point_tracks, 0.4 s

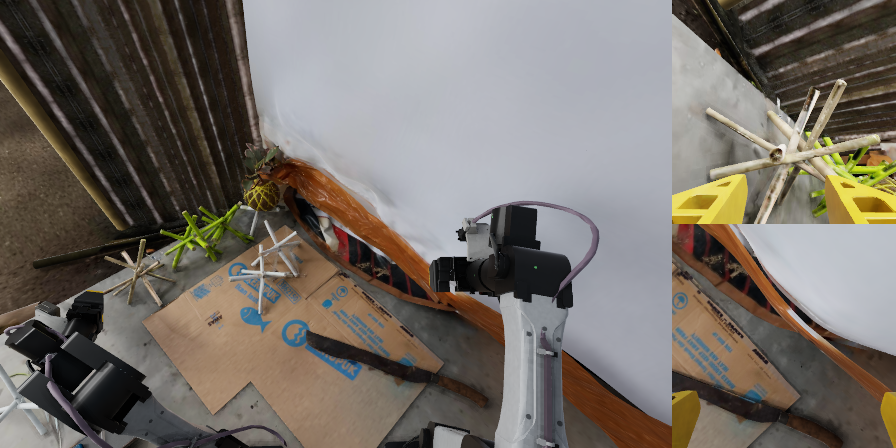R 258 106 661, -1 18 98, 100 0 1, 94. L -606 196 832, -18 -52 84, 34 -83 -44, 39. Camera 887, 3 -64 -77
0: (492.0, 274.8, 0.543)
1: (435.5, 276.6, 0.661)
2: (491.7, 276.5, 0.662)
10: (74.0, 339.7, 0.731)
11: (97.3, 292.6, 0.818)
12: (97.0, 309.5, 0.845)

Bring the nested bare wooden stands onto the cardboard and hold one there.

0: (492.0, 274.9, 0.543)
1: (435.5, 276.5, 0.661)
2: (491.7, 276.5, 0.662)
10: (79.6, 340.0, 0.744)
11: (101.7, 294.0, 0.833)
12: (102.1, 311.3, 0.859)
